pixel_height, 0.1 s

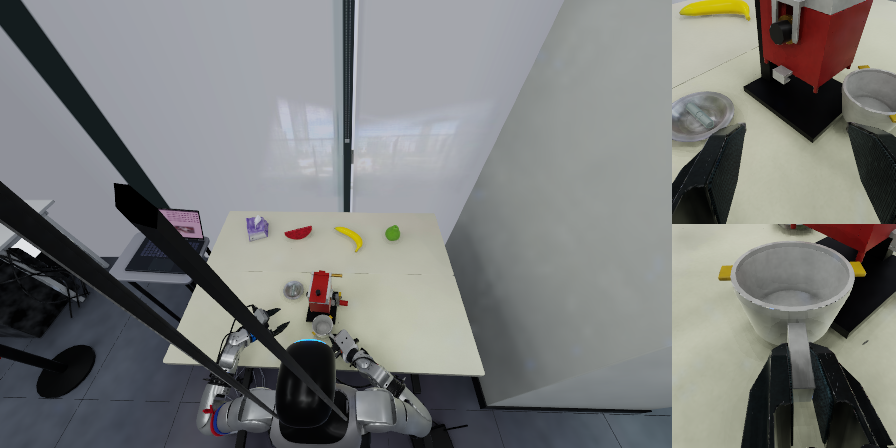R -36 964 309, -64 39 66, 72 -1 70, 10. L -216 897 361, 74 29 60, 63 -1 -77, 59. Camera 1005, -2 74 67, 100 3 0

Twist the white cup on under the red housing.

R333337042501500500490 L282317108500500500501
